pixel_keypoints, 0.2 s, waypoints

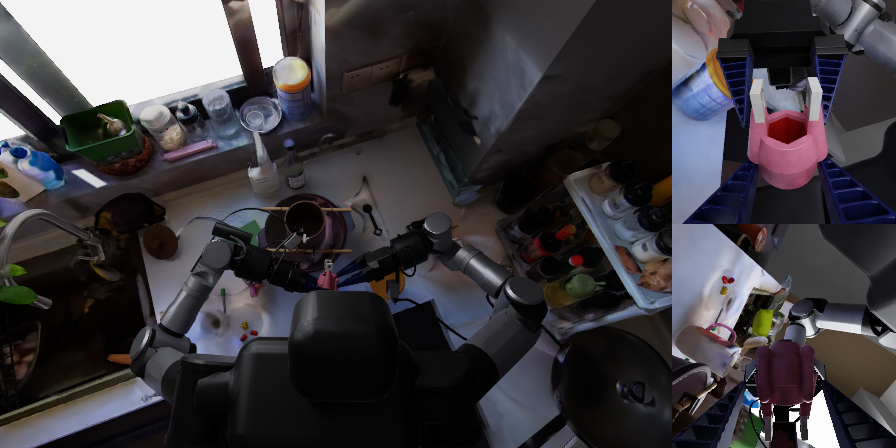R 8 145 1063, -89 46 -1, 10 19 -98, 70. L -26 164 1061, 95 29 15, 10 17 -98, 52. Camera 1263, 2 -34 -94

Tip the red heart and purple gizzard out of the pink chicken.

R541555499498578495502594502 L445576500491599514489592487
